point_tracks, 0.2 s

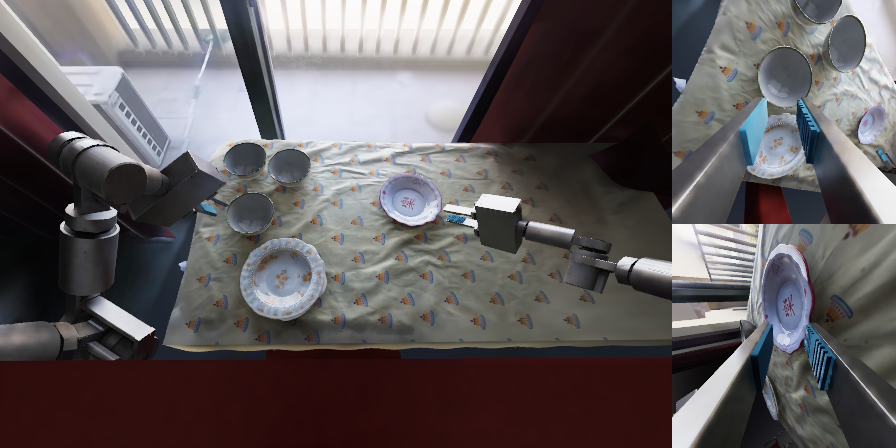R 312 -27 788, -67 -23 71, 41 69 60, 28. L -266 -40 649, 18 15 97, 80 -59 -6, 26. Base. Head 0 62. Camera 767, 1 -47 -89
0: (498.2, 224.0, 0.703)
1: (449.6, 207.5, 0.774)
2: (452.6, 220.0, 0.803)
10: (178.9, 191.9, 0.532)
11: (224.9, 199.8, 0.647)
12: (208.7, 212.1, 0.650)
base: (0.000, 0.000, 0.000)
head: (0.000, 1.082)

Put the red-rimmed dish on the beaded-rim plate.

0: (498.5, 224.1, 0.706)
1: (450.0, 207.9, 0.777)
2: (453.0, 220.4, 0.805)
10: (178.9, 192.0, 0.532)
11: (224.9, 199.9, 0.647)
12: (208.9, 212.1, 0.650)
head: (0.000, 1.079)
